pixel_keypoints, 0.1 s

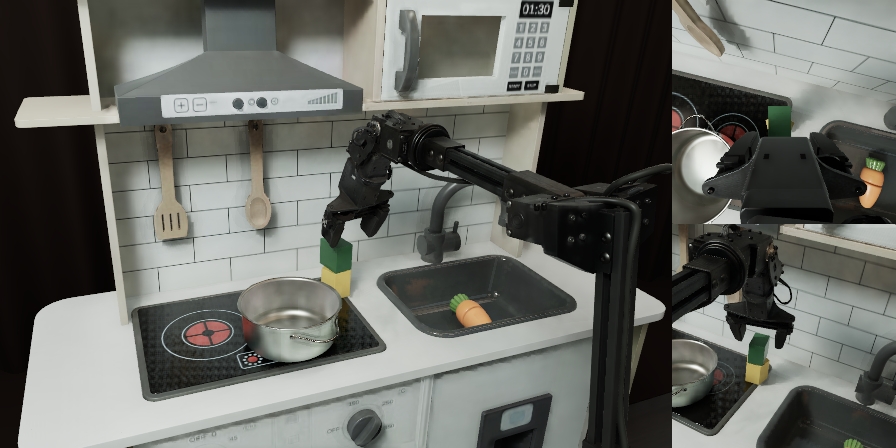R 19 9 747, -25 70 66, 81 -22 54, 50. Camera 457, 3 -92 -39

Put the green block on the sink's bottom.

R540399498489516498532499499
